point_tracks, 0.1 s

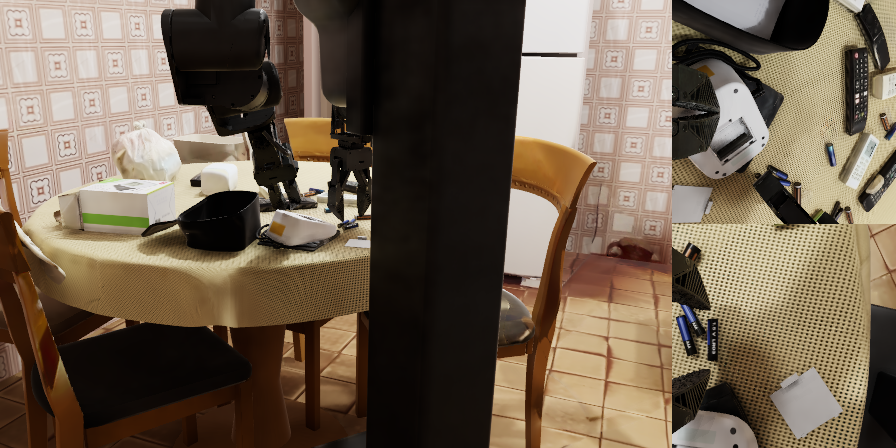R 33 -14 1501, -1 96 28, -74 19 -65, 56. L -98 -35 1373, 15 56 81, 97 -22 -3, 0. Camera 435, 0 -96 -28
0: (351.0, 166.4, 1.467)
1: (362.3, 215.1, 1.526)
2: (338.1, 221.1, 1.477)
10: (276.2, 171.1, 1.275)
11: (293.8, 206.0, 1.373)
12: (284.5, 208.1, 1.373)

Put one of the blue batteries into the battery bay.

0: (351.1, 171.2, 1.470)
1: (362.6, 219.5, 1.529)
2: (338.1, 225.7, 1.479)
10: (276.1, 171.2, 1.275)
11: (293.7, 206.1, 1.373)
12: (284.4, 208.3, 1.373)
